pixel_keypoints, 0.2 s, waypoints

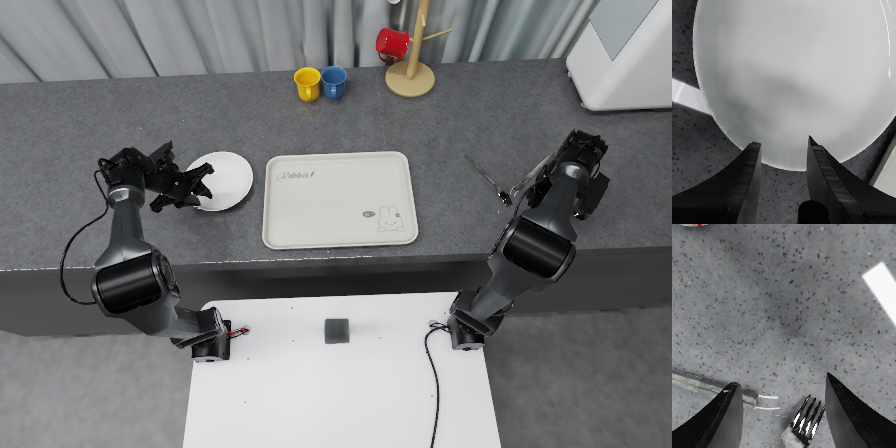R 479 -66 892, 16 31 94, -56 81 -17, 44. L -323 -67 907, 28 20 94, 82 -55 -13, 29. Camera 840, -2 -46 -89

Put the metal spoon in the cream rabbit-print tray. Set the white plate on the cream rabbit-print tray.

R741415496730434491714460500 L321439504367446502351468505
